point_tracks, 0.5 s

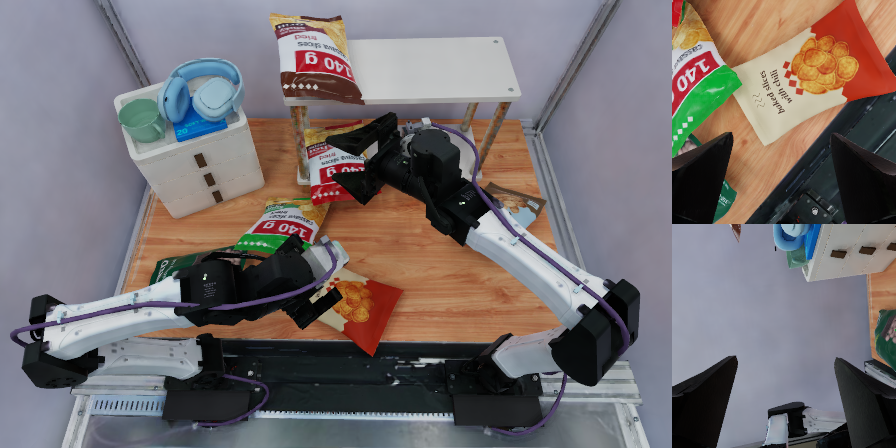R 0 -119 731, -74 -46 48, 11 62 77, 83. L -54 112 772, 50 -13 85, 59 78 -23, 83. Camera 953, -2 -51 -86
0: (390.1, 185.7, 0.674)
1: (332.8, 135.1, 0.691)
2: (339.2, 178.1, 0.771)
10: (266.3, 301.4, 0.670)
11: (323.1, 305.3, 0.760)
12: (292.2, 261.4, 0.784)

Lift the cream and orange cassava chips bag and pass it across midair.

0: (411.6, 209.7, 0.725)
1: (341.3, 191.1, 0.741)
2: (359.7, 220.4, 0.821)
10: (268.7, 320.9, 0.697)
11: (315.7, 319.8, 0.801)
12: (296.7, 271.2, 0.798)
